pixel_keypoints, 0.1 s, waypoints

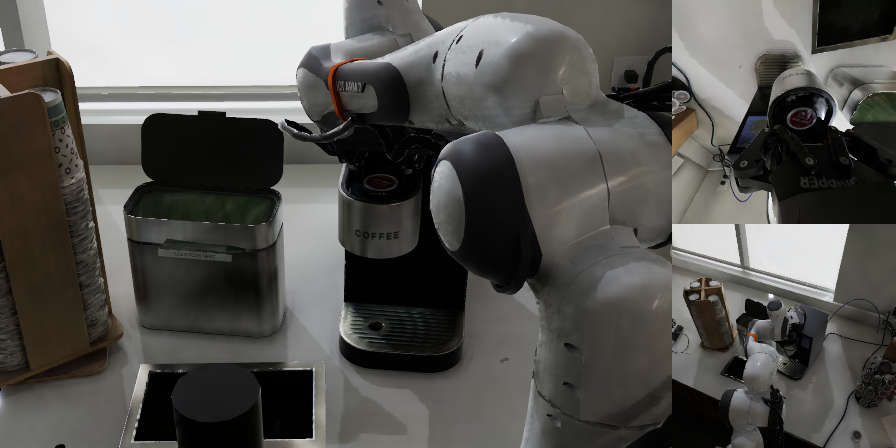R 66 -68 1285, 5 66 75, -99 -8 13, 55. Camera 902, 0 -86 -51

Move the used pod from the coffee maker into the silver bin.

R544338500565432501525429499
